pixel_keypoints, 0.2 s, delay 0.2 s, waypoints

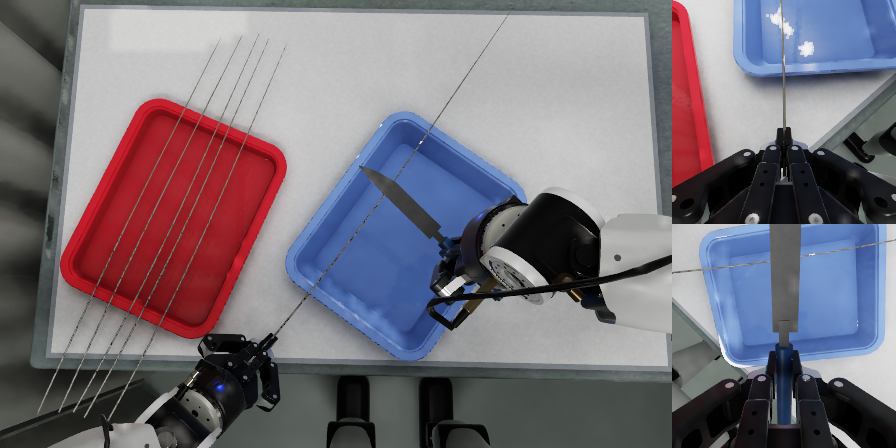R 137 32 617, -13 8 99, 69 -71 15, 15. L -96 168 753, 40 -31 86, 76 64 -12, 4. Camera 837, -1 -15 -99

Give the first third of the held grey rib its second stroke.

R664535501613550503624530499 L382755539435693537425680536
